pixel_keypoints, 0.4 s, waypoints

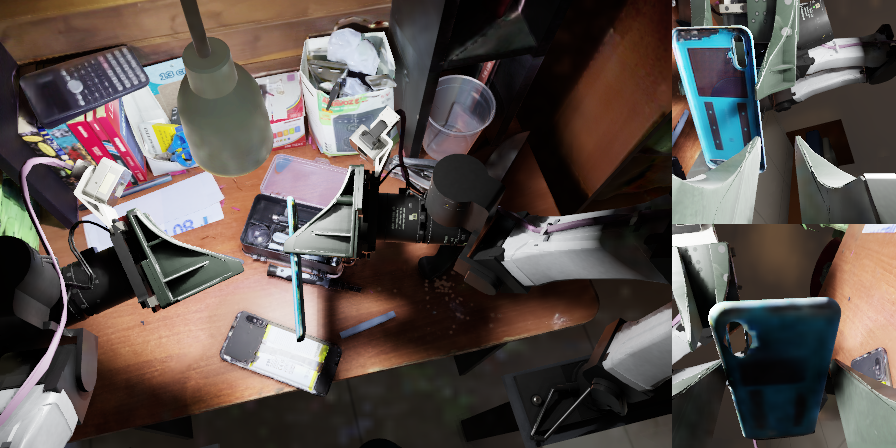R -43 22 637, -100 -6 7, 6 8 99, 78. L -113 42 566, 90 -40 19, 18 -6 -98, 25. Camera 762, 0 -41 -91

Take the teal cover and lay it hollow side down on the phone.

R574547471464568503479551481 L248650507348548521350553525
